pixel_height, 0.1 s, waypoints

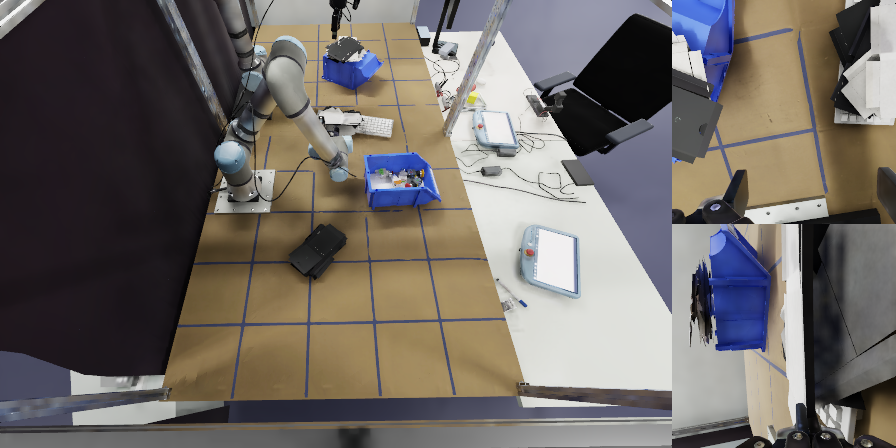R -77 942 1137, 7 30 95, -2 95 -30, 2. L -8 649 1391, -9 100 3, -16 2 -99, 87. Camera 1018, -1 87 49, 100 1 0

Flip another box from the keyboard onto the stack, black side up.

R323119102511500500499
